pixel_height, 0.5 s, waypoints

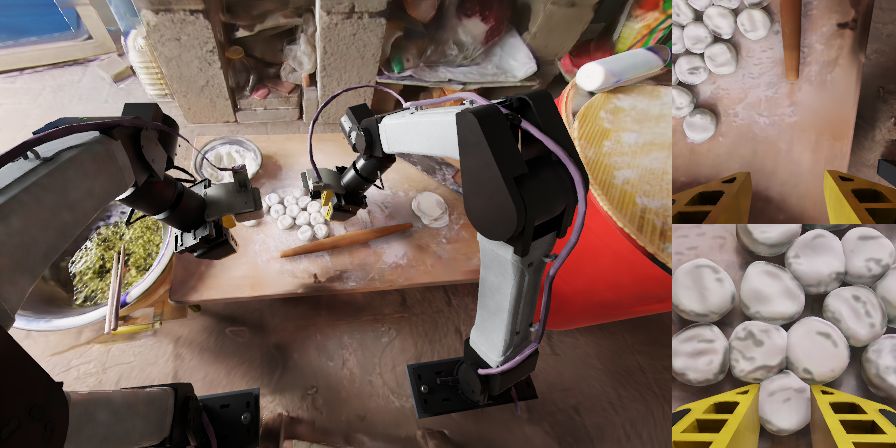R 21 574 368, -48 87 -12, -24 1 97, 23. L -146 470 246, 41 91 10, 27 -1 -96, 38. Camera 587, 6 86 50, 100 -6 0

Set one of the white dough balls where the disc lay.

R336198053500500499499 L230235116499499501501
